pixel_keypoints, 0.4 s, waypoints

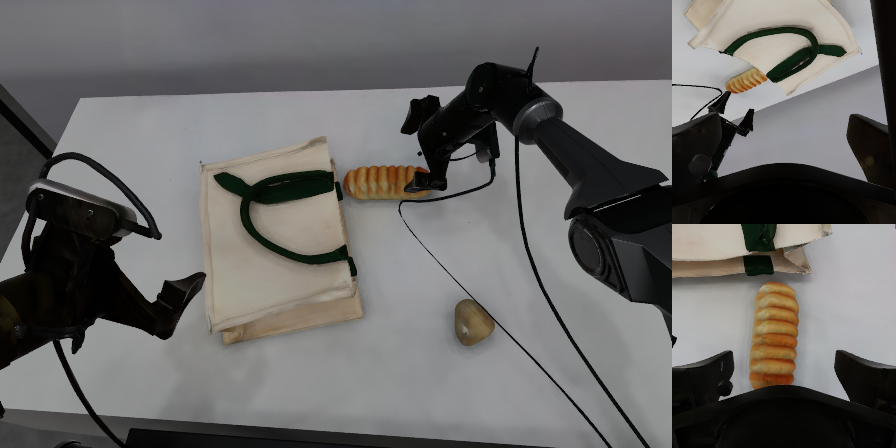R 126 -110 806, -36 28 89, -1 -95 30, 99. L -188 35 497, 34 -22 91, -86 -47 20, 99. Camera 733, -13 -51 -85

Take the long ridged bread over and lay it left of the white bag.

R606387573570479564567383564 L217615500275510500365594500
